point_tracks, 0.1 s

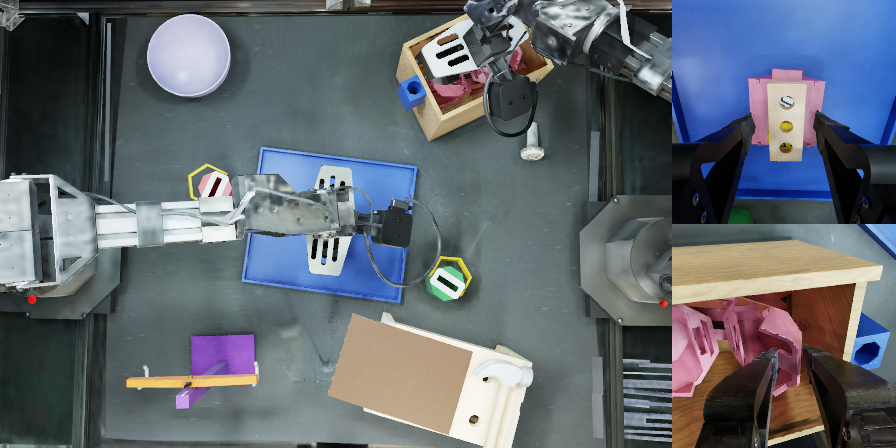R 158 -224 761, -18 16 97, -89 40 -23, 17. L -11 0 804, 3 7 100, 10 -99 7, 46. Camera 853, -3 -7 -100
0: (478.1, 31.7, 0.644)
1: (452.3, 69.8, 0.765)
2: (431.6, 78.1, 0.757)
10: (324.9, 217.3, 0.685)
11: (331.4, 203.0, 0.806)
12: (327.0, 244.7, 0.802)

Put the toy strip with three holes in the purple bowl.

0: (478.4, 33.3, 0.645)
1: (456.4, 69.3, 0.767)
2: (428.6, 80.6, 0.756)
10: (325.0, 217.3, 0.684)
11: (330.6, 210.1, 0.805)
12: (327.8, 237.5, 0.803)
